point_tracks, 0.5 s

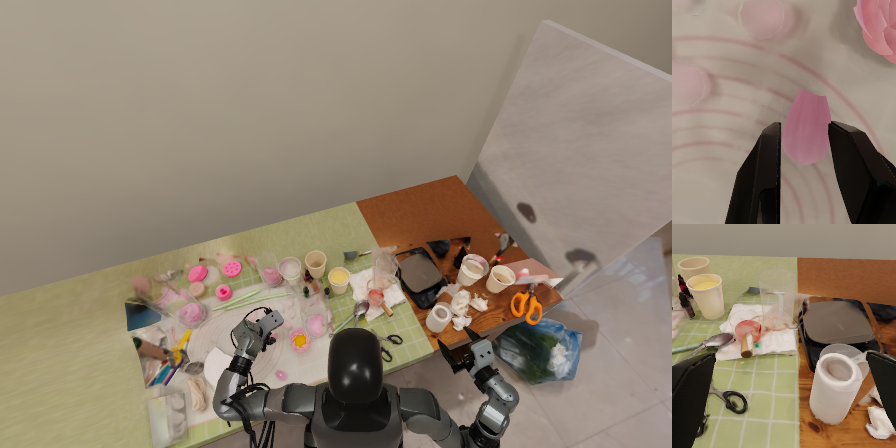R 325 311 833, -38 -55 75, 92 -30 25, 82. L -219 386 1025, 28 43 86, 61 60 -51, 26. Camera 1085, -1 -62 -78
0: (486.7, 376.8, 0.743)
1: (438.5, 344.0, 0.820)
2: (468.9, 329.5, 0.846)
10: (253.2, 333.5, 0.922)
11: (274.9, 343.3, 1.013)
12: (268.0, 332.5, 1.036)

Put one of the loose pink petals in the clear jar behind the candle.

10: (256.3, 328.2, 0.900)
11: (278.5, 336.2, 0.995)
12: (272.7, 326.7, 1.014)
